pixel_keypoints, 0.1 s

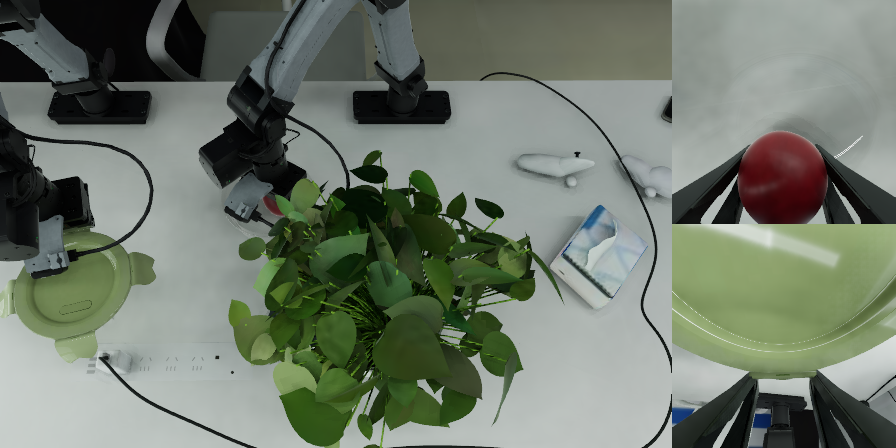R -410 2 781, -5 34 94, -97 22 -13, 53. L -101 -42 925, 7 54 84, -82 -45 36, 64. Camera 834, 1 -46 -89

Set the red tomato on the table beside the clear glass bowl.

R198456500257495499218507501 L431397483429447485462474486
